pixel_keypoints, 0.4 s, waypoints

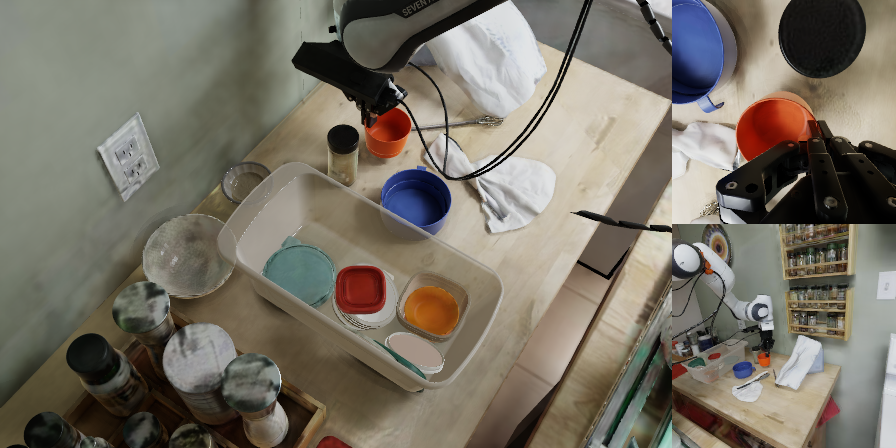R 53 -171 1046, 5 57 82, -79 -47 38, 4. Camera 869, 0 -52 -85

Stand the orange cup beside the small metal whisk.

R527269523534355522525348520
